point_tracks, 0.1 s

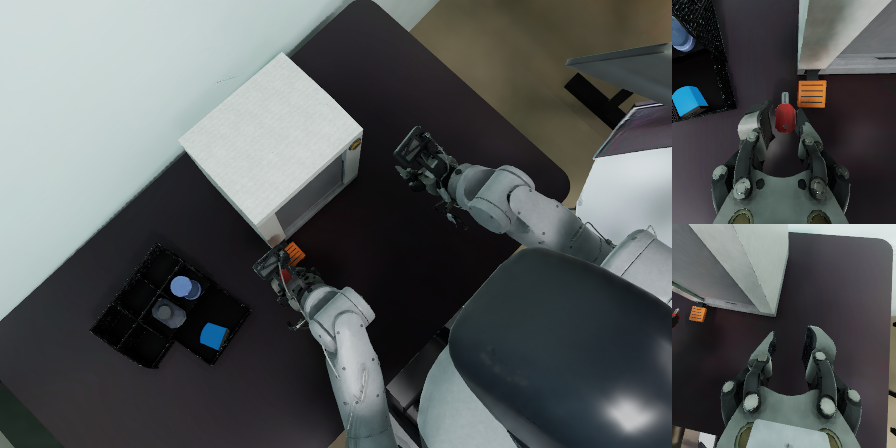R 141 -127 1208, -60 -34 72, 62 -77 15, 37. L -103 112 1265, -47 -23 85, 72 -67 21, 28. Camera 1334, 0 -19 -98
0: (449.7, 178.4, 1.121)
1: (397.3, 172.0, 1.203)
2: (414.4, 150.6, 1.212)
10: (311.9, 296.0, 1.163)
11: (295.7, 269.2, 1.270)
12: (279.2, 284.7, 1.260)

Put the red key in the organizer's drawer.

0: (449.8, 178.5, 1.121)
1: (397.4, 171.9, 1.204)
2: (414.3, 150.8, 1.212)
10: (295.8, 303.4, 1.152)
11: (278.0, 281.4, 1.260)
12: (271.0, 288.0, 1.256)
